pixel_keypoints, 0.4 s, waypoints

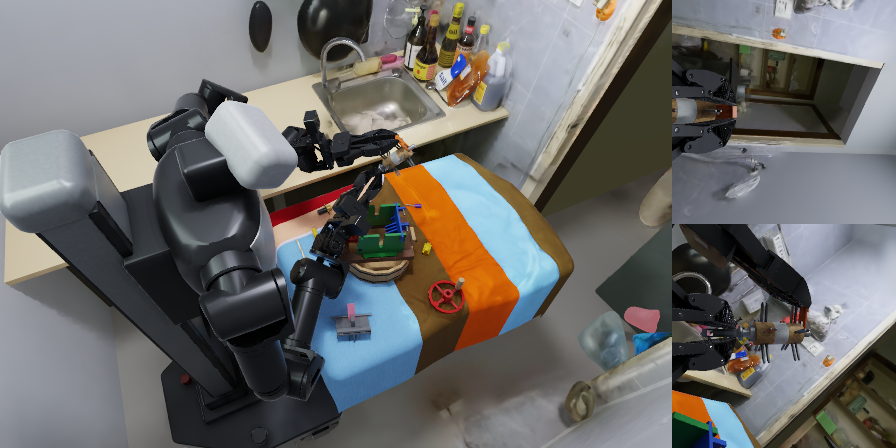R 114 -144 1161, 55 -78 30, 70 63 34, 11. L 150 -219 1074, 94 -13 -31, -9 78 -62, 17. Camera 1146, 0 -57 -82

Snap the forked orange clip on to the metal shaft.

R518472500538419502543427498 L516389504560380509560373499
